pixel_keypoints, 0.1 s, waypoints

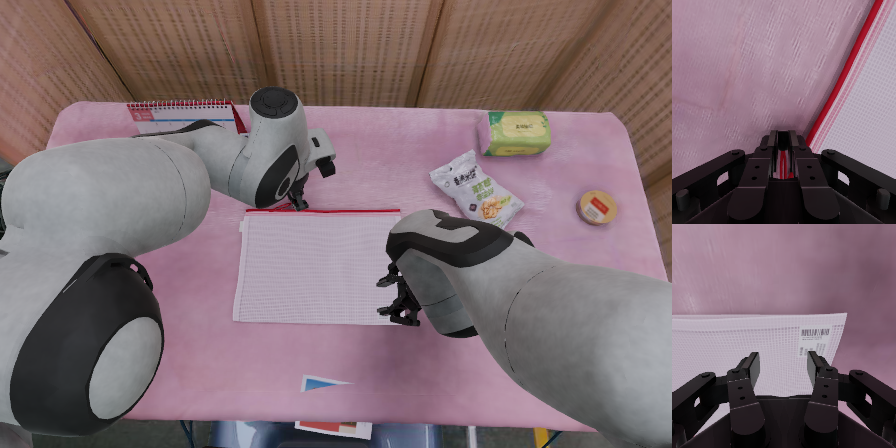R 98 145 832, -51 32 80, -1 93 -37, 45. L -90 -56 912, 0 38 93, 39 85 -35, 10. Camera 850, 0 -37 -93

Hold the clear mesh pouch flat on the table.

R590593515551585516552636514 L445420497454466500451454496
